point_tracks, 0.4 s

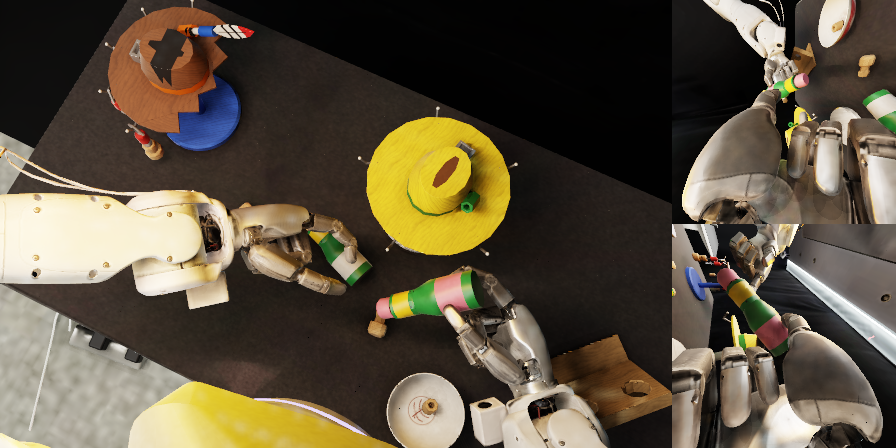R 143 92 733, -86 -48 -14, -21 60 -77, 44, tips -47 -67 197, -44 -123 201, -22 -78 100, -2 -81 93, 16 -87 81. L 5 63 738, 74 64 21, 25 -54 80, 48, tips -48 67 193, -46 129 199, -20 79 100, 0 81 94, 18 85 83. Camera 955, 0 -22 -98
0: (529.9, 341.8, 0.750)
1: (452.7, 280.7, 0.758)
2: (449.5, 316.3, 0.709)
3: (-0.047, -0.067, 0.197)
4: (-0.044, -0.123, 0.201)
5: (-0.022, -0.078, 0.100)
6: (-0.002, -0.081, 0.093)
7: (0.016, -0.087, 0.081)
10: (266.8, 212.0, 0.713)
11: (346.0, 257.8, 0.766)
12: (332.9, 291.2, 0.711)
13: (-0.048, 0.067, 0.193)
14: (-0.046, 0.129, 0.199)
15: (-0.020, 0.079, 0.100)
16: (0.000, 0.081, 0.094)
17: (0.018, 0.085, 0.083)

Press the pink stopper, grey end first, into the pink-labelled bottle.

0: (598.9, 326.7, 0.731)
1: (499.8, 306.3, 0.771)
2: (498.9, 315.8, 0.754)
4: (-0.044, -0.122, 0.201)
5: (-0.022, -0.078, 0.099)
10: (264.2, 210.4, 0.713)
11: (343.8, 255.6, 0.767)
12: (330.4, 289.7, 0.710)
13: (-0.048, 0.068, 0.193)
